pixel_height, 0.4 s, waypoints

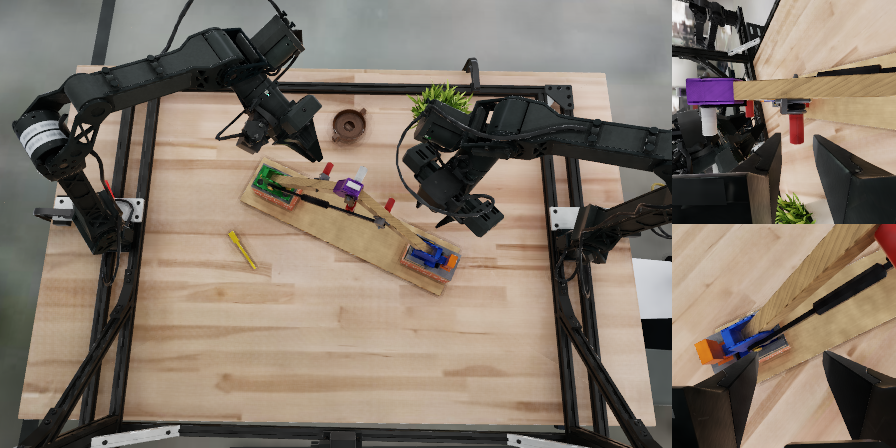R 171 763 198, -31 87 -38, -63 11 77, 46. L -38 712 288, 64 49 -60, -44 86 24, 22. Camera 913, 0 97 23, 100 0 0

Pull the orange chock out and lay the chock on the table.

R447225162552435515503 L293173199494494525501
